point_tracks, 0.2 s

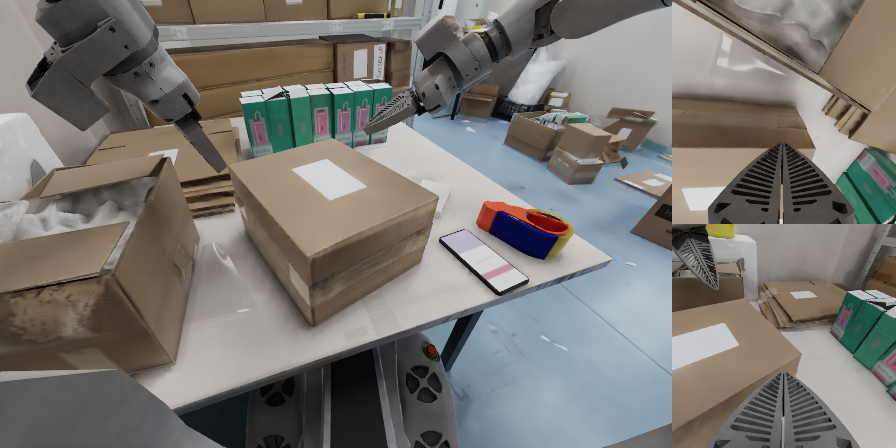R 74 -208 588, -79 41 46, 4 -71 71, 0. L -196 -99 449, 19 48 85, -69 -56 47, 0. Base. Camera 1162, -2 -78 -63
0: (421.7, 93.3, 0.533)
1: (370.2, 130.3, 0.581)
2: (369.7, 126.0, 0.595)
10: (165.1, 101.2, 0.347)
11: (215.0, 161.5, 0.454)
12: (220.9, 166.9, 0.445)
base: (0.000, 0.000, 0.000)

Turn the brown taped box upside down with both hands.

0: (419.2, 99.6, 0.540)
1: (368.5, 135.5, 0.588)
2: (368.1, 131.2, 0.602)
10: (171.0, 109.2, 0.356)
11: (218.6, 166.9, 0.463)
12: (224.3, 172.4, 0.453)
